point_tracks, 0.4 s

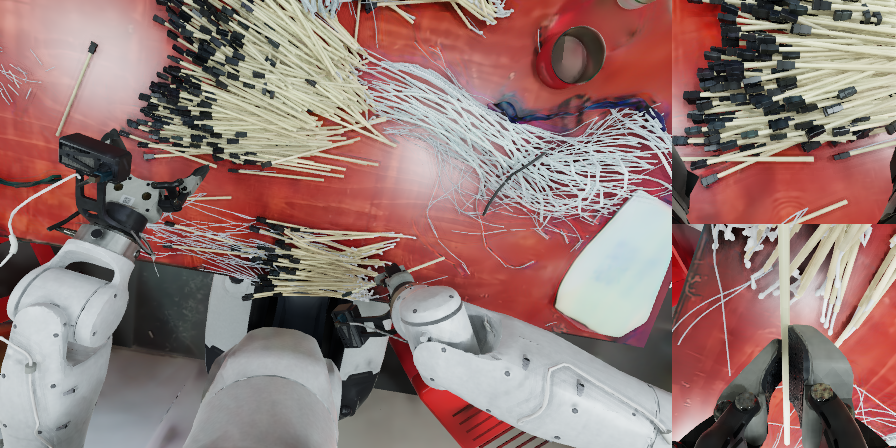R 102 106 657, -10 -10 99, -37 -92 -13, 3. L -260 -113 530, 26 -87 42, 94 32 7, 120. Camera 722, 0 21 -98
0: (409.6, 299.9, 0.539)
1: (391.8, 285.4, 0.659)
2: (387.6, 274.4, 0.656)
10: (125.3, 217.6, 0.479)
11: (210.5, 165.2, 0.535)
12: (120.4, 134.3, 0.525)

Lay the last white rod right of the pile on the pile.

0: (338.5, 289.0, 0.555)
1: (328.5, 275.6, 0.674)
2: (328.4, 265.5, 0.671)
